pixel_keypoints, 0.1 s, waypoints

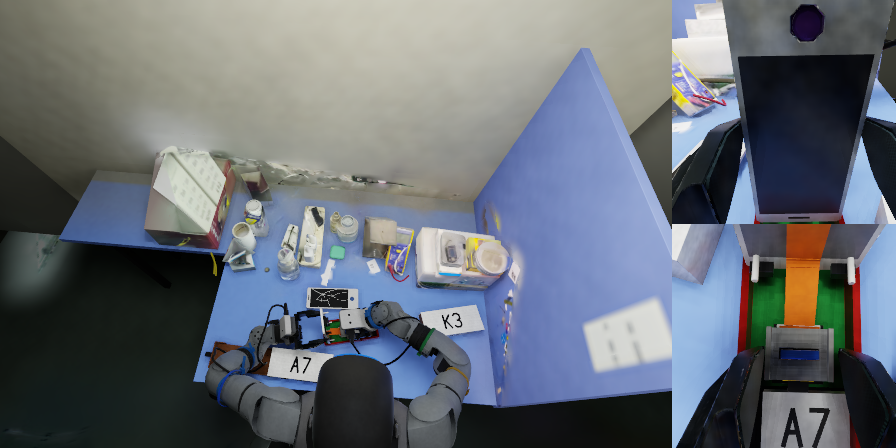R 33 304 979, -61 45 65, -15 -87 47, 41. L -35 276 905, 99 -17 -1, 14 87 -48, 64. Camera 1026, 2 -50 -87

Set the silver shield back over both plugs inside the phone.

R540637489513673487510636492 L444664499489673503485633497
